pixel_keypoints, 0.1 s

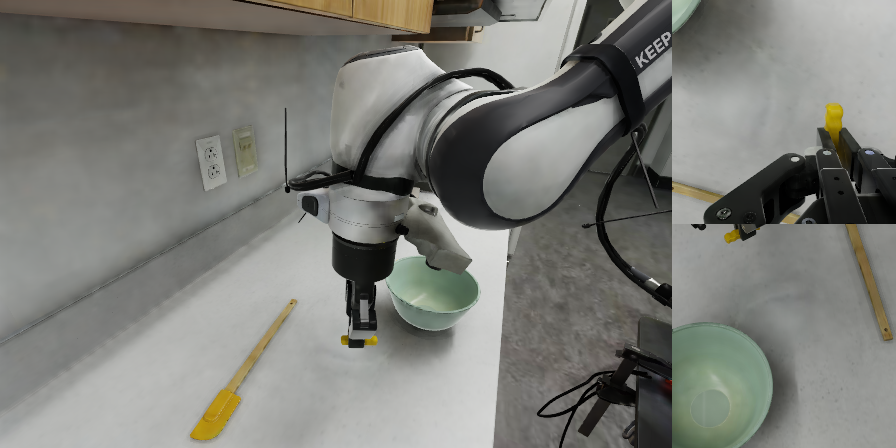R 28 153 449, -3 89 45, 1 45 -90, 9. Camera 456, 1 -88 -47

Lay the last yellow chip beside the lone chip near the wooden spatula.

R502584459499685459499703477
